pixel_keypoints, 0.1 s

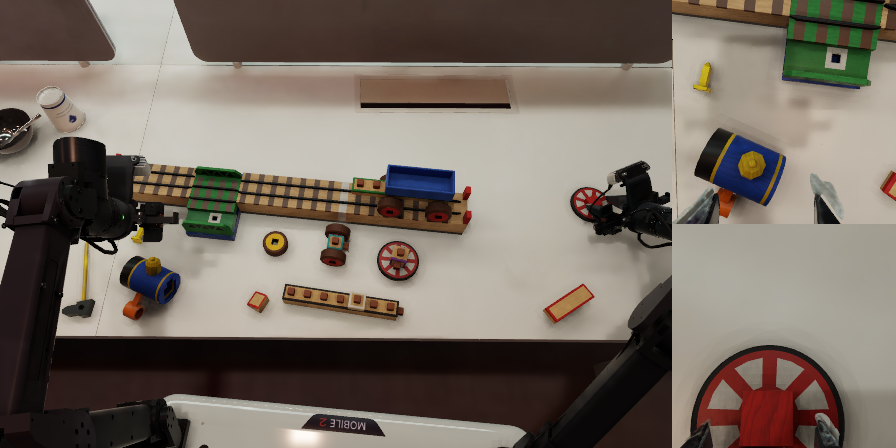R 561 -42 957, -27 -28 92, 92 -36 16, 46. L -322 4 751, 0 11 99, 100 0 0, 47. Camera 878, 0 -44 -90

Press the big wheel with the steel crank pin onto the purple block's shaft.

R811492509747478508774461509 L270491500328504500286504500
